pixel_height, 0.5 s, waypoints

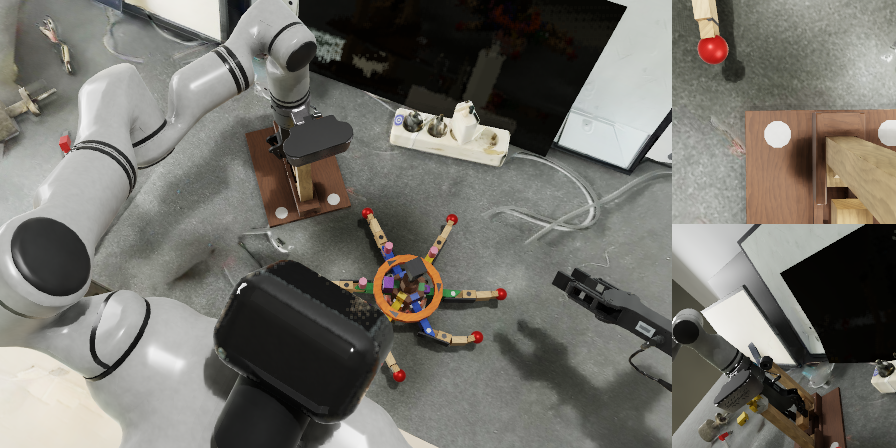R 291 725 220, -65 38 66, 68 67 29, 43. L -69 942 515, -1 100 6, -96 0 -27, 22. Camera 1013, 0 93 38, 100 0 0

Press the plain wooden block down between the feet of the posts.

R574281288500500500501 L296157063500500500479
